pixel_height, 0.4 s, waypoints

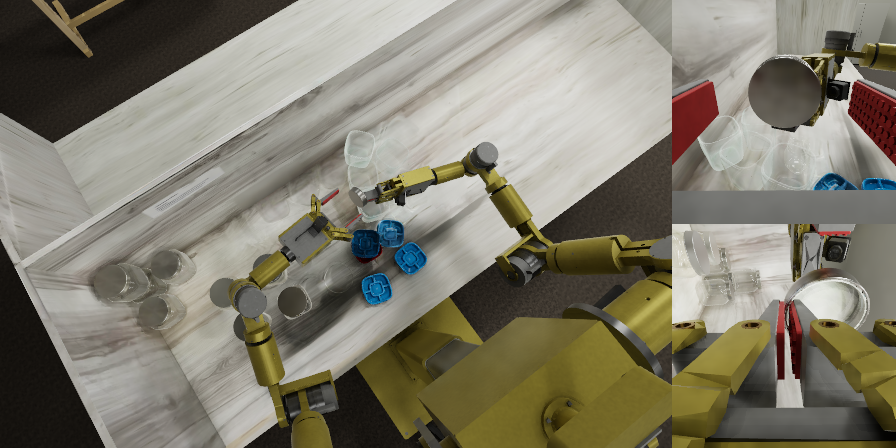R 66 1006 291, -93 -15 -33, 12 -99 12, 3. L 34 967 269, 73 17 66, 67 -1 -74, 82. Camera 1257, 0 98 22, 100 0 0

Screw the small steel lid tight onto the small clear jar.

R361199250501500499497 L356199278499503499501
